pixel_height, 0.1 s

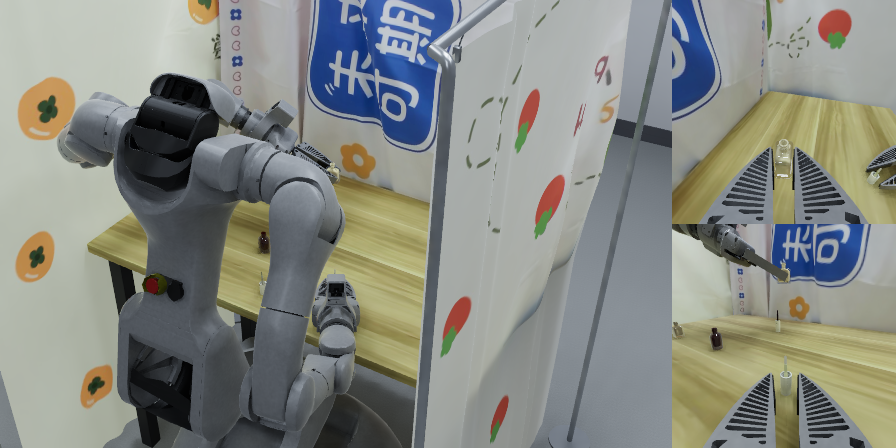R -2 1256 1559, -2 25 97, 100 0 2, 31. L -9 1104 1790, 85 49 -20, -23 0 -97, 26. Camera 1278, 0 57 82, 100 0 0

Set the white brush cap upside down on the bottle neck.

R335284017499500500501 L332174175500500500474
